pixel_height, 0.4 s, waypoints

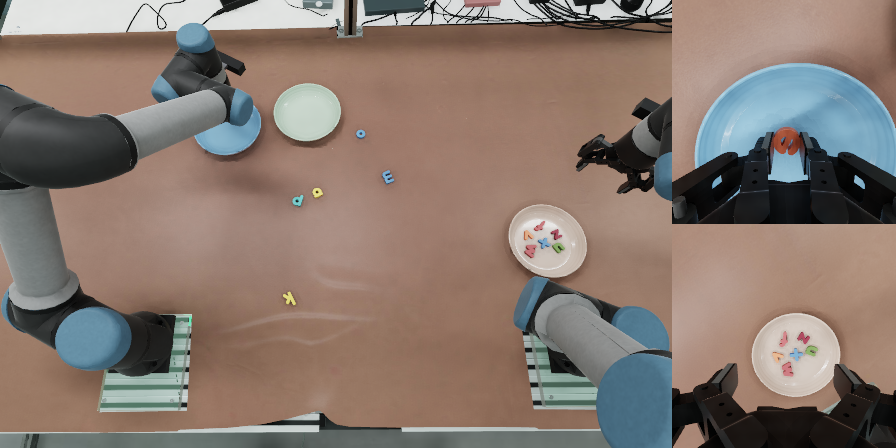R 554 791 380, 0 100 0, 82 0 -58, 85. L -332 998 698, 0 100 0, 86 0 -51, 23. Camera 1046, -2 94 33, 100 2 0

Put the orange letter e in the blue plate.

R601178255500500500499 L229115031499499500477
